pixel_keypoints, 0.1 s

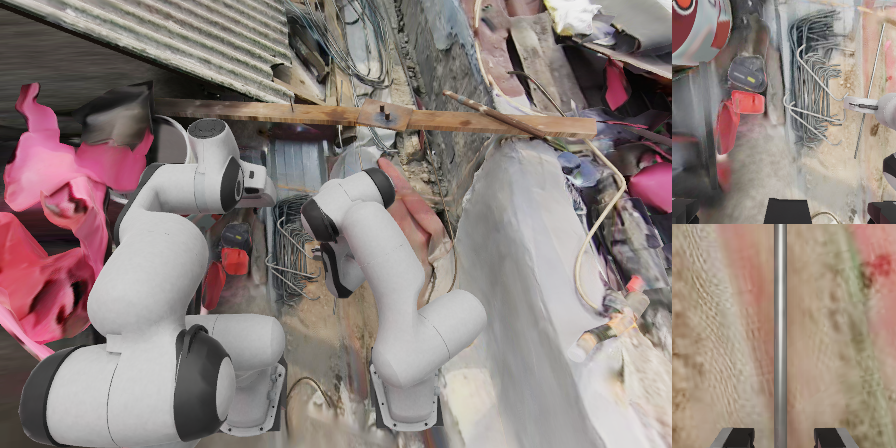R 15 139 1411, -2 35 94, 99 11 -2, 29. L -245 -34 950, -1 52 86, 100 -2 3, 78. Camera 1216, 1 -52 -86

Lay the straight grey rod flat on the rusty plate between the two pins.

R505543512499556510509558510
